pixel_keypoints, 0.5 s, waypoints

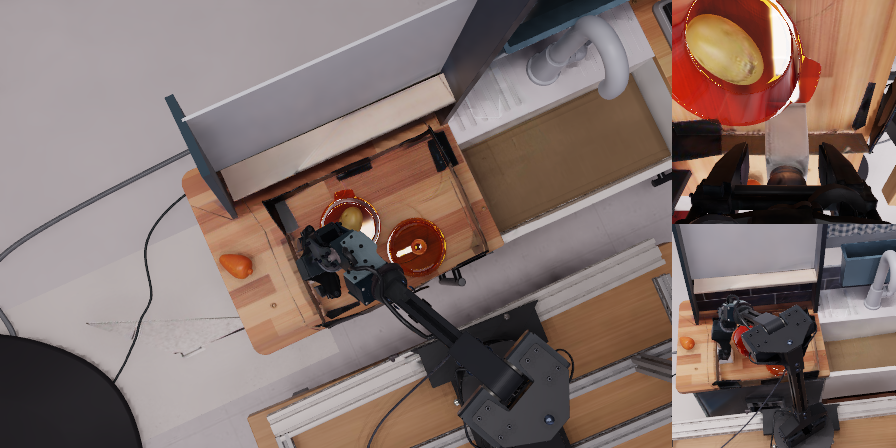R -28 57 973, -27 19 94, 40 92 -7, 52. Camera 1029, 0 -7 -100

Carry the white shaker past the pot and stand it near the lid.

R505543500475544499485580502
